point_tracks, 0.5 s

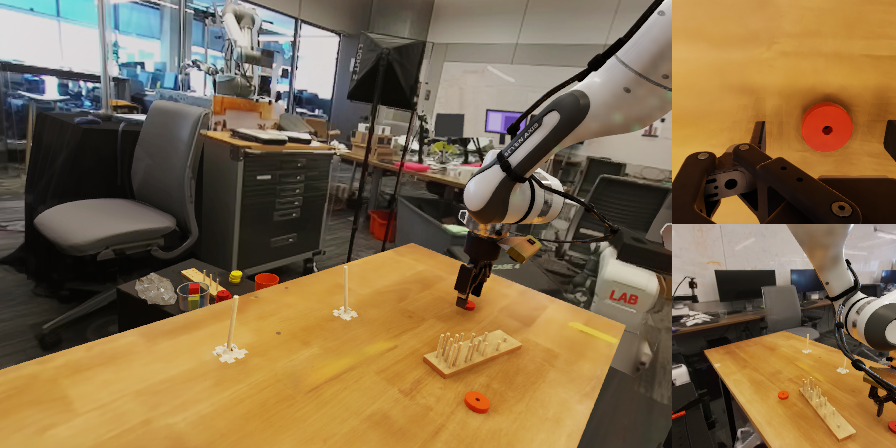R 303 177 864, -13 95 29, -65 14 -74, 86. Camera 401, 13 -95 -30
0: (481.0, 252.9, 0.829)
1: (476.9, 294.8, 0.904)
2: (458.7, 308.3, 0.825)

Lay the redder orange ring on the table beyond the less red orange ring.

0: (480.8, 253.1, 0.828)
1: (471.4, 299.1, 0.877)
2: (465.2, 303.9, 0.850)
